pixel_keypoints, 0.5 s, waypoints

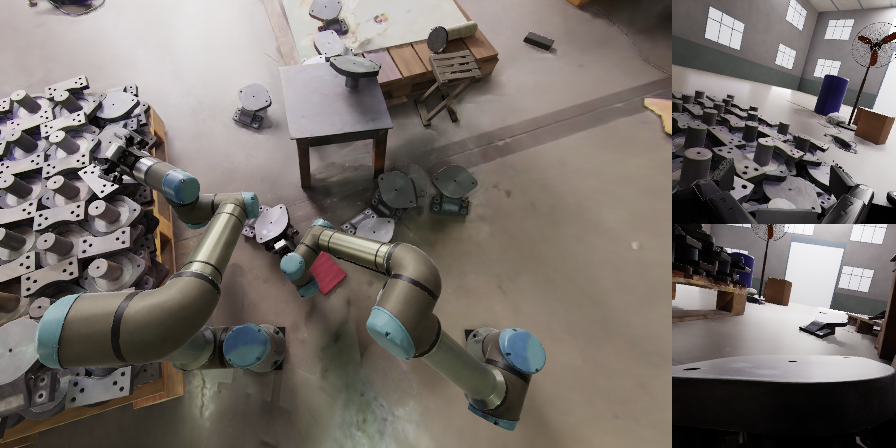R -243 1 1165, -48 -72 50, 84 -54 3, 50. L -635 -206 829, -86 -40 32, 46 -87 16, 88. Camera 1107, -2 -41 -91

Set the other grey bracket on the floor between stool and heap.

R450535500429510500448491500 L301411500284366500262414501
